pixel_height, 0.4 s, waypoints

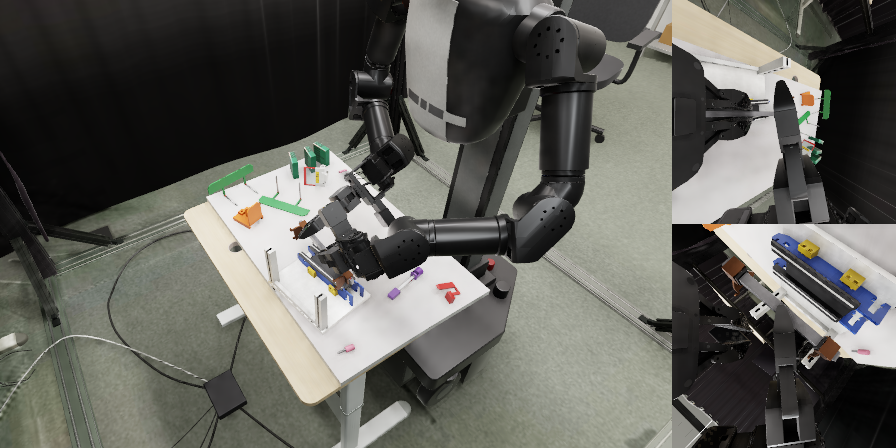R -80 772 751, -74 31 -60, 26 -69 -68, 17. L -26 838 758, -36 65 67, 81 -14 57, 10. Camera 964, 0 70 72, 100 0 0

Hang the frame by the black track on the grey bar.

R304235187501500500499 L320260121504489484490
